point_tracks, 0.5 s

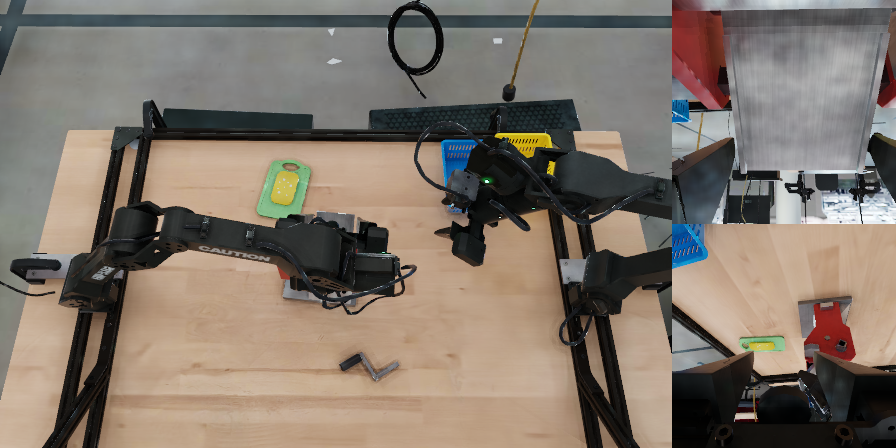R 182 -11 920, -55 19 81, -27 88 -39, 55. L -2 -6 954, 9 -42 90, -99 -10 6, 75. Camera 1028, -1 -41 -91
0: (502.3, 201.3, 0.822)
1: (449.5, 197.9, 0.935)
2: (440.6, 237.3, 0.905)
10: (327.4, 253.1, 0.846)
11: (307.7, 217.8, 0.957)
12: (362.4, 223.1, 0.952)

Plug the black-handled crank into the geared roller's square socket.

0: (502.3, 201.2, 0.822)
1: (449.5, 197.8, 0.934)
2: (440.6, 237.4, 0.905)
10: (326.7, 253.9, 0.844)
11: (307.0, 217.6, 0.954)
12: (362.4, 222.8, 0.948)
